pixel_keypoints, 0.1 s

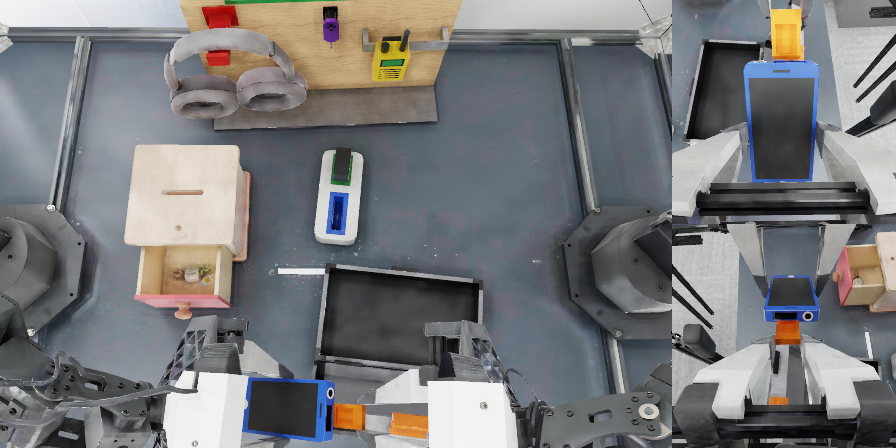R 29 164 436, -78 16 60, 3 -95 30, 19. L -57 173 486, 73 24 64, -4 95 -30, 52. Camera 792, 1 -30 -96

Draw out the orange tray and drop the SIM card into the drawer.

R671800499532807503532762493 L321766500440814506444720496
